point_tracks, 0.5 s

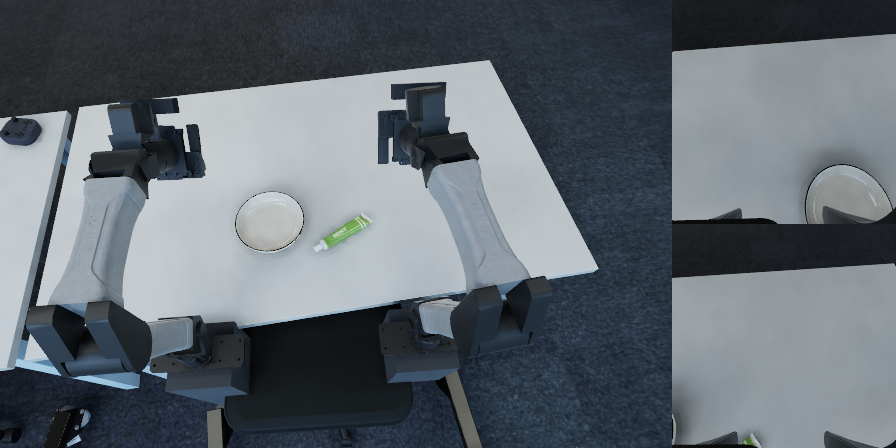R 141 -151 813, -6 -37 93, 100 -6 4, 74. L -316 -117 812, 1 -33 95, 100 -4 -2, 70. Camera 916, 0 -48 -88
0: (417.1, 165.6, 0.702)
1: (380.3, 153.9, 0.811)
2: (424.3, 151.6, 0.815)
10: (161.3, 181.0, 0.698)
11: (207.3, 167.8, 0.811)
12: (165.3, 169.4, 0.813)

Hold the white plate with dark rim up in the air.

0: (348.0, 191.4, 0.740)
1: (343.4, 181.5, 0.863)
2: (378.5, 197.9, 0.846)
10: (160.6, 194.8, 0.751)
11: (217.0, 189.0, 0.845)
12: (193.3, 197.2, 0.875)
